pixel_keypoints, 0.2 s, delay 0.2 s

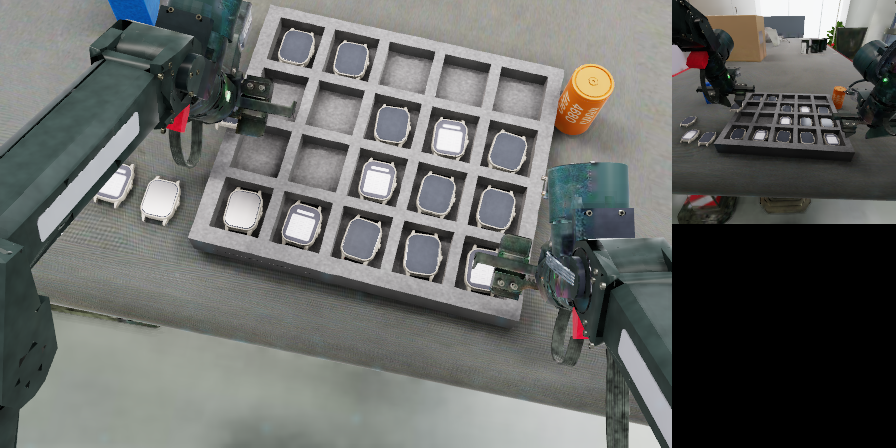R 220 58 782, 8 7 99, -97 -24 9, 52. L -118 -128 834, 10 -2 99, -97 -21 9, 38. Camera 803, 0 -35 -94

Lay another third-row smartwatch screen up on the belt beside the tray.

R734585508742595507675571507 L294301492315314492356328493
